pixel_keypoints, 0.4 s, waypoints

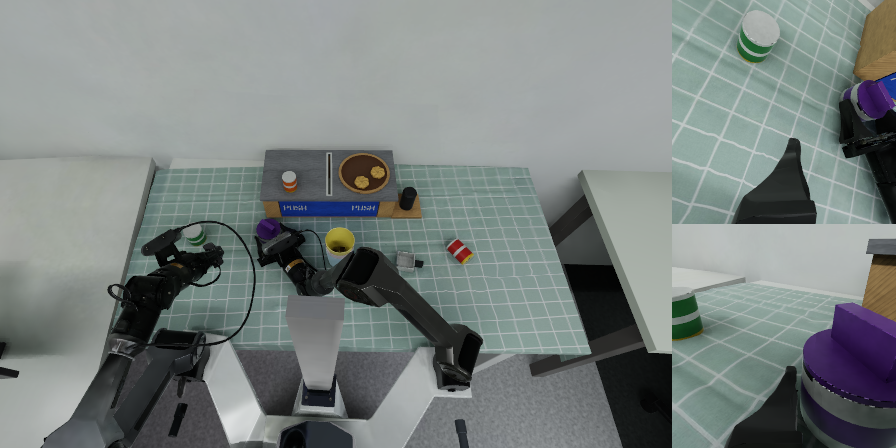R -189 28 1022, -56 -61 55, 82 -48 30, 72. L -306 81 831, 8 -16 98, 86 -48 -15, 72. Camera 914, 2 -52 -85

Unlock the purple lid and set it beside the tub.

R455556500428520507442508494 L351543514388522521364556508
